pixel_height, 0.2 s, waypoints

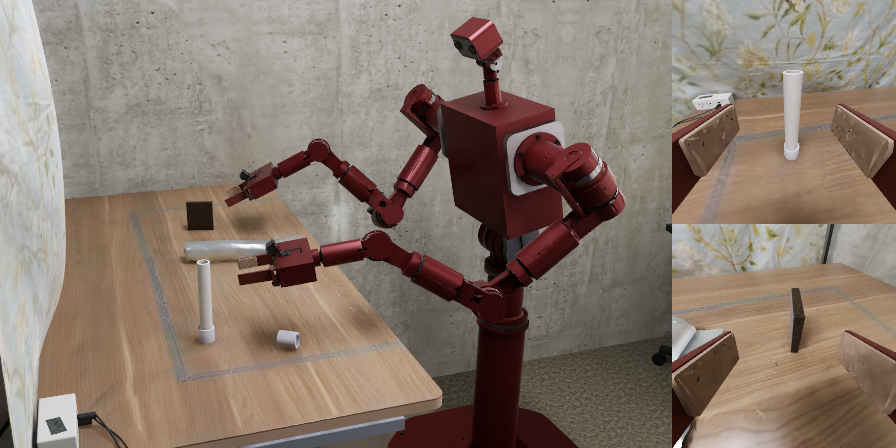R -299 706 2158, -88 47 -5, -5 1 100, 74. L -188 649 1497, -98 14 -13, -13 1 99, 74. Base. Camera 809, 0 34 94, 100 0 0

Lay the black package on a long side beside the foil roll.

L245271160500500500500 B507498500
